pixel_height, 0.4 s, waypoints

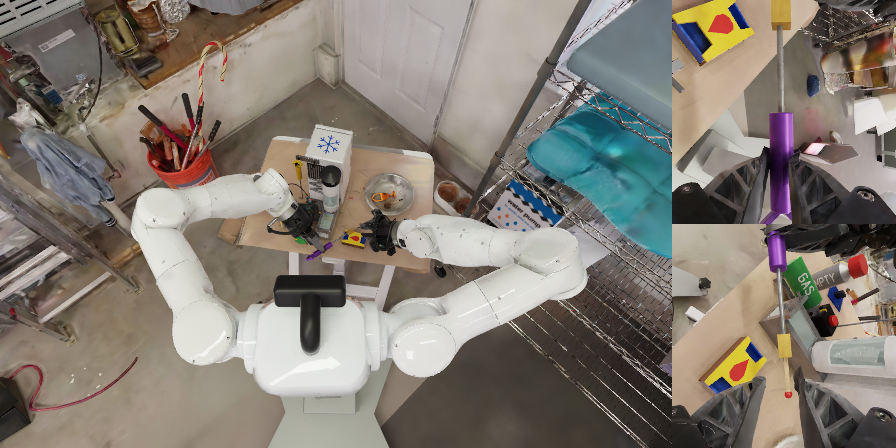R 82 1072 523, -60 70 39, -37 -68 64, 20. L -45 1090 468, 58 69 -44, 39 -70 -60, 16. Camera 1199, 0 89 45, 100 0 0

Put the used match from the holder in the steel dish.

R369228133503501504501 L324244118504514505484
